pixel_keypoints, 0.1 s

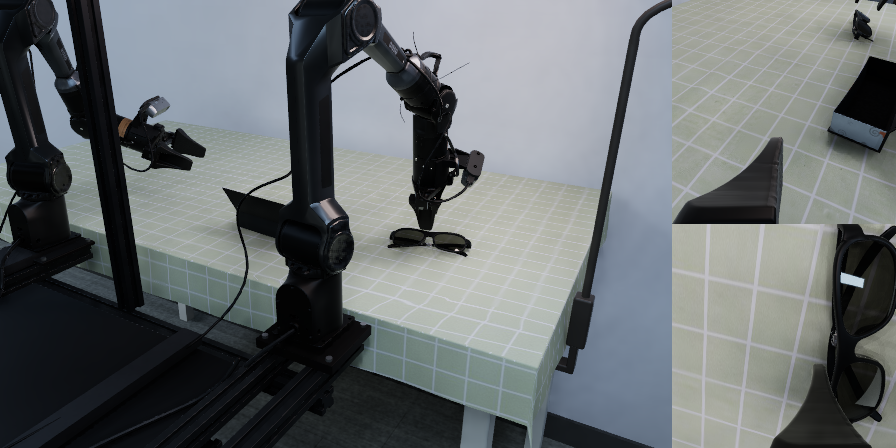R 167 -14 1045, 7 82 57, -31 56 -77, 44. L -293 -138 1196, 94 35 6, -8 38 -92, 85. Camera 462, 0 -92 -39

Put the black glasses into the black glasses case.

R593417513595489510588516515 L303369500349412498366389502
